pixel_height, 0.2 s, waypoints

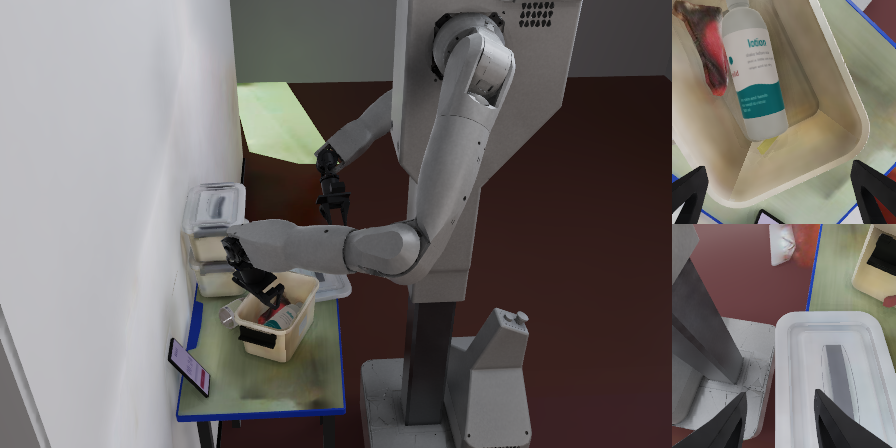R 6 1215 1774, 18 61 -77, -97 -1 -23, 42. L -185 1167 1372, 20 96 19, 68 0 -73, 89. Base. Camera 1351, 0 56 83, 100 0 0

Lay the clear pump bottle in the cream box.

R338224136500500500499 L264297184 B509500500
